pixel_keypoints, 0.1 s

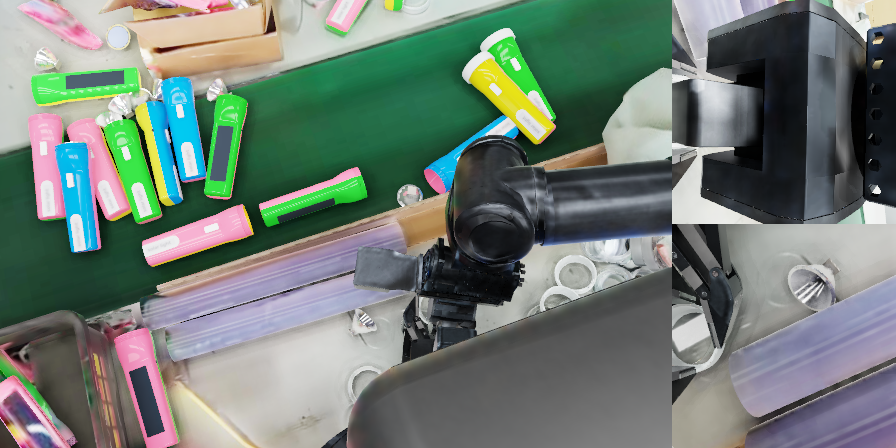R 147 115 892, 0 31 95, 16 -94 30, 48. L 143 121 903, 9 -67 73, 99 10 -3, 56. Camera 916, 0 -30 -95

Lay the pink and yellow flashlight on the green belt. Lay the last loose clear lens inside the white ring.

R619593503601652504607586502 L603736500626632500576623500
